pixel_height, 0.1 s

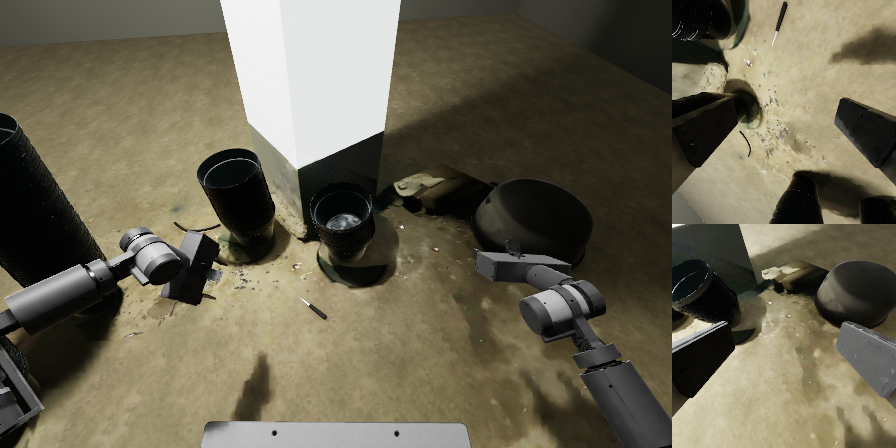R 399 653 478, 0 65 76, 100 4 -4, 86. L -323 742 460, 13 94 32, -22 34 -92, 86. Base. Head 0 48. Camera 1102, 0 75 67, 100 0 0

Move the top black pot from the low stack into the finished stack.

R494255448 B510500490
